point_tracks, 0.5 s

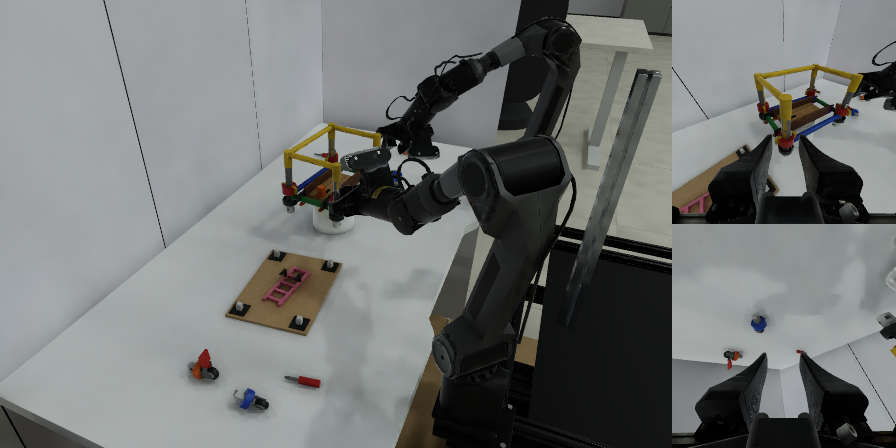R 140 -185 1258, -33 42 85, -91 9 -40, 41. L 22 -58 969, -45 -17 88, 88 -26 40, 34. Camera 643, 0 -84 -55
0: (415.3, 120.6, 1.156)
1: (403.5, 148.8, 1.270)
2: (382.1, 149.4, 1.246)
10: (381.0, 201.5, 0.864)
11: (359.9, 190.2, 0.980)
12: (335.2, 196.9, 0.959)

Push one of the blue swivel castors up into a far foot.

0: (410.5, 132.8, 1.165)
1: (405.9, 153.7, 1.285)
2: (384.7, 160.9, 1.266)
10: (380.9, 201.5, 0.864)
11: (360.0, 190.1, 0.980)
12: (334.9, 196.9, 0.958)
